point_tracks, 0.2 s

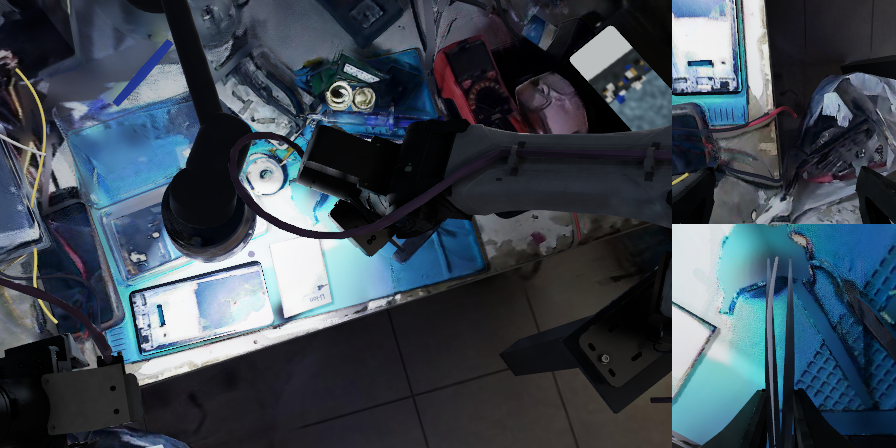R 33 -13 847, -18 12 98, 69 -70 21, 13. L -252 178 718, 23 17 96, 22 95 -22, 71. Camera 875, 0 -23 -97
0: (390.4, 197.6, 0.729)
1: (354.9, 222.9, 0.843)
2: (373.9, 203.5, 0.850)
10: (0.2, 413.7, 0.604)
11: (88.9, 450.2, 0.708)
12: (75.7, 358.2, 0.728)

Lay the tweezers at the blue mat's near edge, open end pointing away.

0: (395.0, 208.6, 0.727)
1: (362.0, 218.9, 0.844)
2: (383.9, 213.4, 0.848)
10: (-0.1, 413.5, 0.603)
11: (88.6, 449.7, 0.708)
12: (75.5, 358.3, 0.728)
